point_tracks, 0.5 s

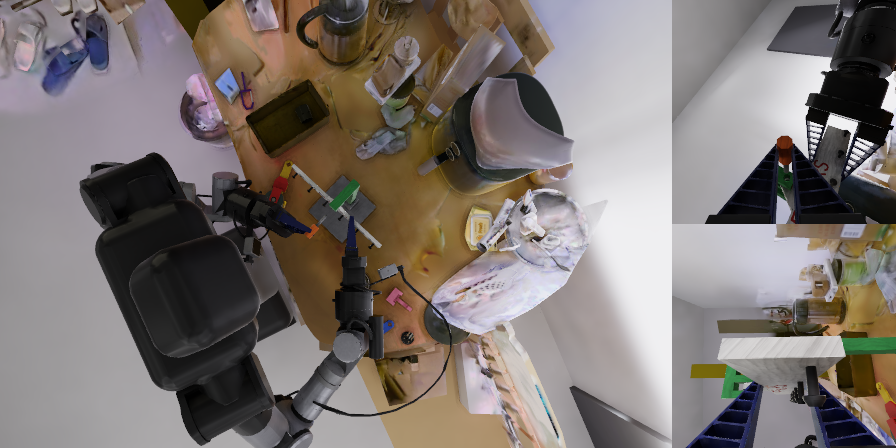R 38 -7 1058, 5 -100 5, 0 5 100, 46. L -61 18 1014, 79 35 -51, 38 37 85, 15. Camera 1347, 1 -6 -100
0: (349.4, 271.7, 1.052)
1: (352.5, 220.1, 1.026)
2: (351.6, 221.8, 1.091)
10: (271.3, 214.2, 1.075)
11: (312.3, 234.7, 1.029)
12: (305.6, 229.1, 0.999)

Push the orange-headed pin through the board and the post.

0: (349.6, 271.7, 1.052)
1: (352.3, 220.7, 1.048)
2: (352.0, 221.2, 1.068)
10: (273.5, 212.0, 1.075)
11: (313.3, 231.2, 1.022)
12: (309.5, 228.0, 1.005)
